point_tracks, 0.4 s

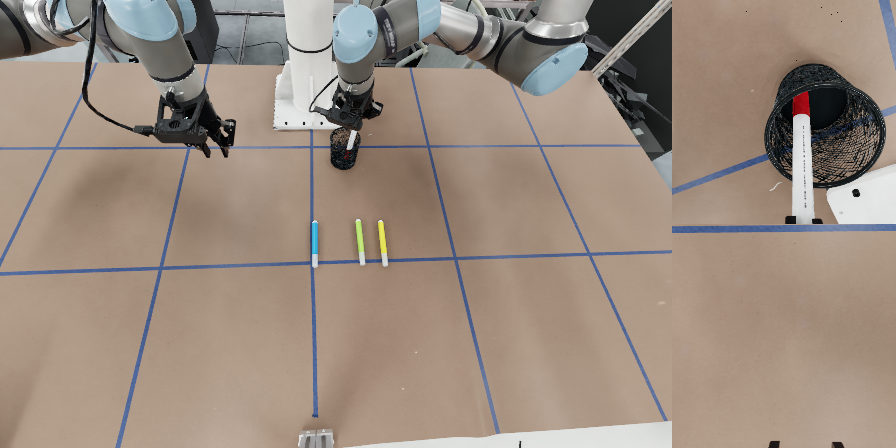R -289 -174 645, -5 42 91, -100 3 -7, 40. L 62 -303 755, 9 7 99, -93 -34 11, 15. Camera 703, 5 -42 -91
0: (195.4, 112.5, 0.536)
1: (229.2, 151.9, 0.647)
2: (203.6, 152.1, 0.643)
10: (357.2, 93.6, 0.636)
11: (352.1, 115.2, 0.757)
12: (363.7, 118.8, 0.753)

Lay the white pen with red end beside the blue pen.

10: (361.2, 76.8, 0.614)
11: (357.7, 102.5, 0.734)
12: (364.8, 104.7, 0.732)
